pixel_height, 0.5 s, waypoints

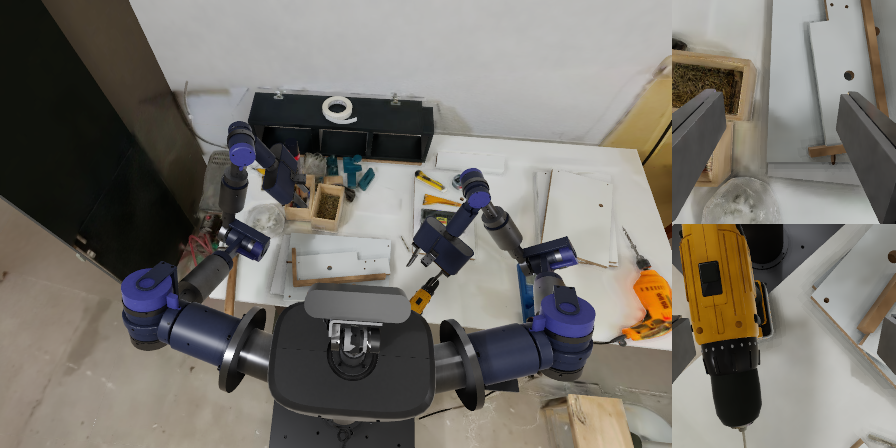R 256 1079 439, -33 90 -29, -66 0 75, 80. L -100 987 654, 45 89 -3, -6 0 -100, 50. Camera 1314, 0 87 49, 100 0 0

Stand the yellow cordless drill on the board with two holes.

R430286231504483495500 L305198323500501500501
